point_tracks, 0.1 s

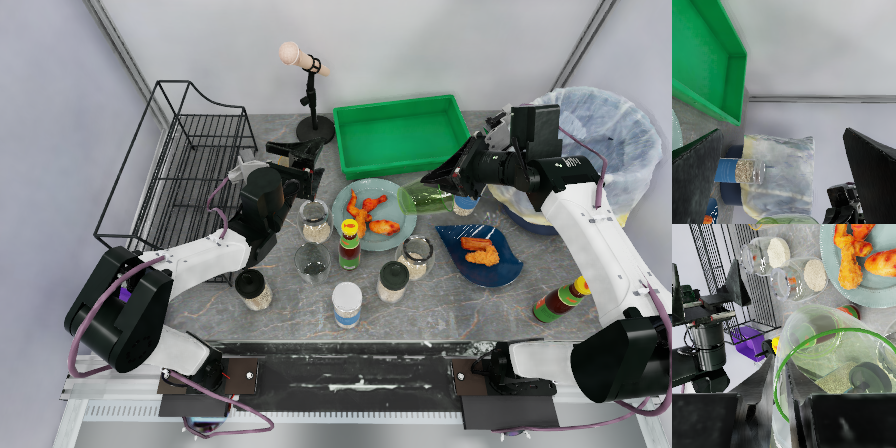R 181 -87 721, -62 -17 76, 57 57 59, 7. L -39 -141 798, 29 -78 55, 7 -56 -83, 87. Camera 860, -3 -50 -87
0: (489.1, 184.3, 0.630)
1: (427.5, 173.9, 0.713)
2: (433.5, 182.9, 0.729)
10: (298.0, 199.8, 0.732)
11: (318.4, 138.6, 0.753)
12: (316.7, 174.3, 0.842)

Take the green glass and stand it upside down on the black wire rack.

0: (475.7, 168.3, 0.639)
1: (412.8, 150.5, 0.701)
2: (415.1, 157.6, 0.716)
10: (300.7, 192.3, 0.719)
11: (316.4, 126.8, 0.729)
12: (319.9, 162.3, 0.822)
